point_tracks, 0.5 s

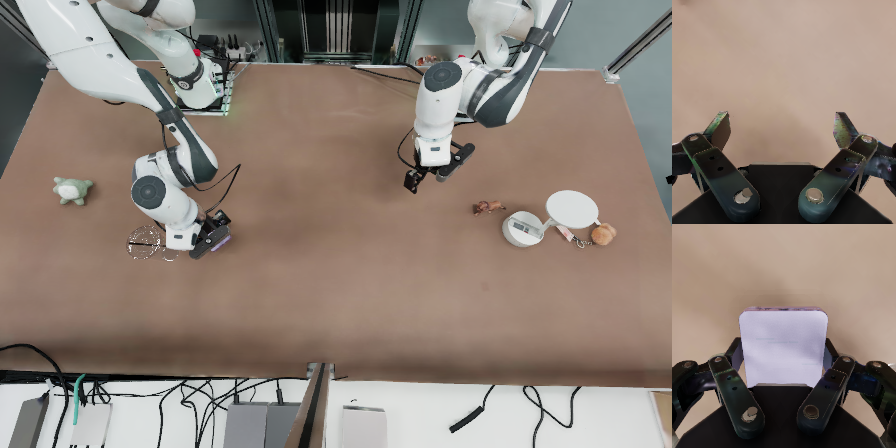R -391 40 917, -1 31 95, -74 64 -21, 75. L 261 -124 849, 16 48 86, -73 65 -22, 85. Camera 933, 1 -32 -95
0: (198.9, 225.1, 0.803)
1: (227.8, 227.1, 0.928)
2: (203.4, 246.0, 0.907)
10: (427.3, 155.5, 0.745)
11: (411.0, 193.6, 0.838)
12: (434.2, 172.3, 0.860)

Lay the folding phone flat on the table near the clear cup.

0: (198.3, 226.8, 0.824)
1: (221.5, 232.4, 0.944)
2: (207.8, 243.1, 0.932)
10: (427.3, 155.4, 0.745)
11: (411.0, 193.6, 0.838)
12: (434.2, 172.3, 0.860)
